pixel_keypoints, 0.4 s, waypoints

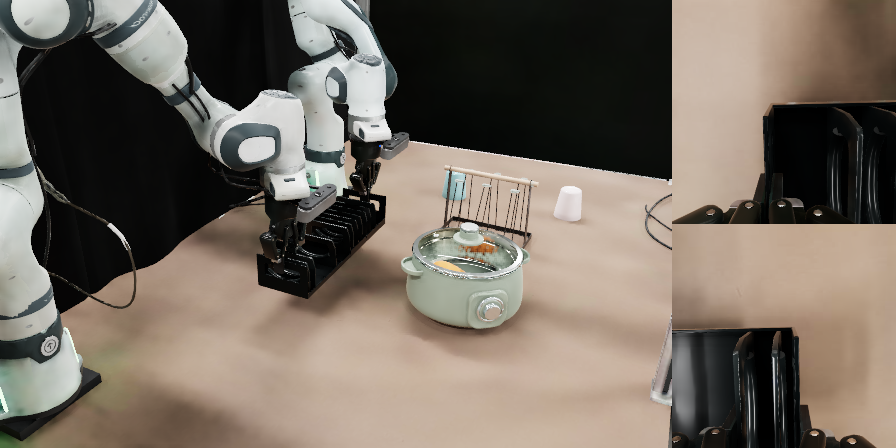R -104 80 1300, -1 90 43, -48 38 -79, 41. L 74 -64 1600, 1 91 42, -48 37 -80, 4. Camera 761, 0 -91 -42

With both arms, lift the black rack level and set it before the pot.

R459467523464543509458549534 L536388521534456522536452518
